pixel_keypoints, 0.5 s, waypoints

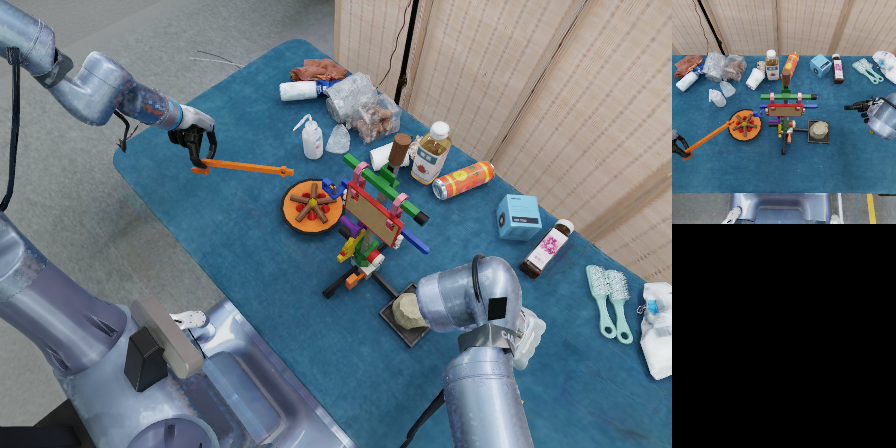R 248 126 636, -11 -40 91, 83 47 31, 54, tips -10 90 125, -22 134 145, -24 79 88, -41 80 80, -57 82 66. L -271 -120 803, 20 83 52, 14 -55 82, 10, tips -1 99 114, 19 111 145, 19 78 80, 37 82 73, 54 83 64. Camera 850, 0 -46 -89

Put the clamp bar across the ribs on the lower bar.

R710693514643616519685627510t500500499i500500500r500500500l500500500 L325306557353379563350385576t500500500i500500500
